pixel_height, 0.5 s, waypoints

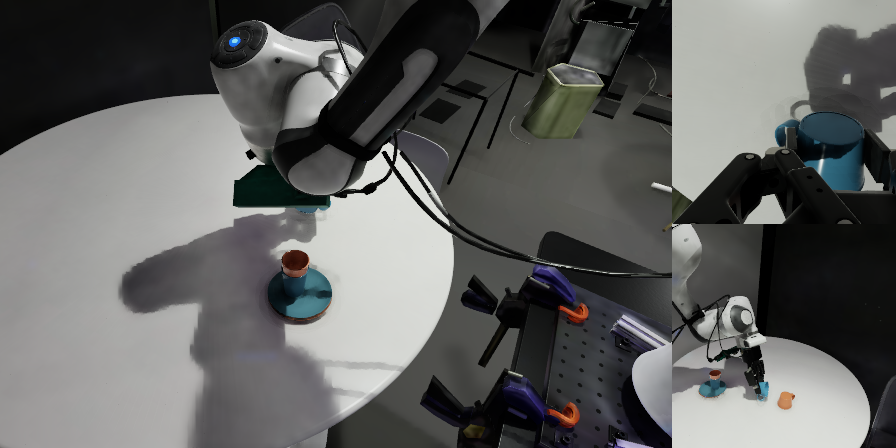R -8 475 576, 23 91 36, -97 19 14, 51. Camera 519, 7 68 73, 100 -10 0

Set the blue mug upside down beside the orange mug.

R304204037497552499490
